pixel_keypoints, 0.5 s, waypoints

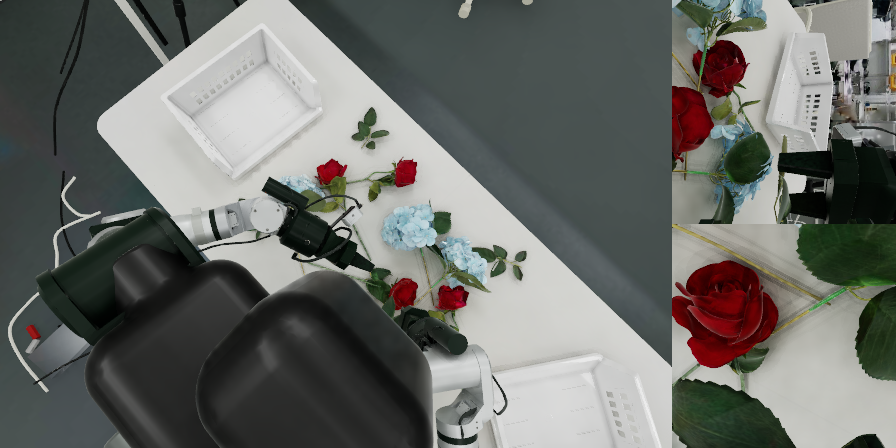R 152 235 857, -16 -3 99, -26 97 -2, 60. L 58 90 829, 85 46 24, 24 6 -97, 51. Camera 1056, 0 -18 -98

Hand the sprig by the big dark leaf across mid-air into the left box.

R587650498566613496564637499 L480523500531563504521556496
